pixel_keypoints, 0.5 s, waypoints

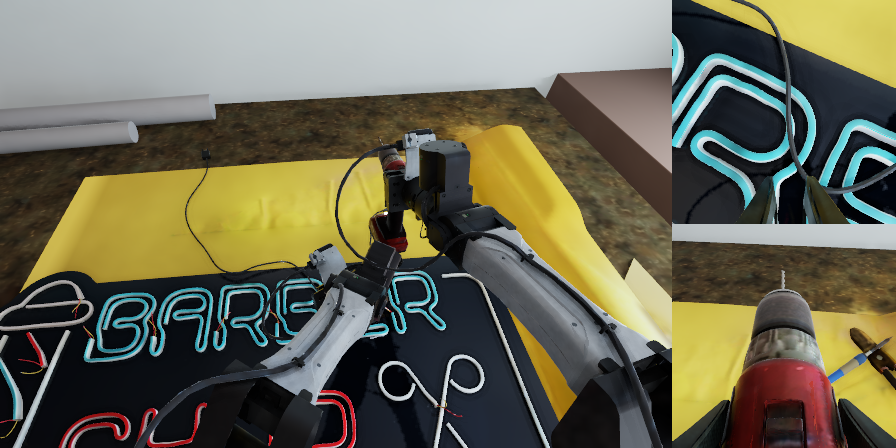R 122 -94 661, -19 -43 88, 98 -16 13, 51. L -20 143 716, -38 8 92, 83 -41 38, 16. Camera 706, 0 -65 -76

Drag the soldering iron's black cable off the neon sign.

R589453487555414485570411477 L509614558493599547482610551
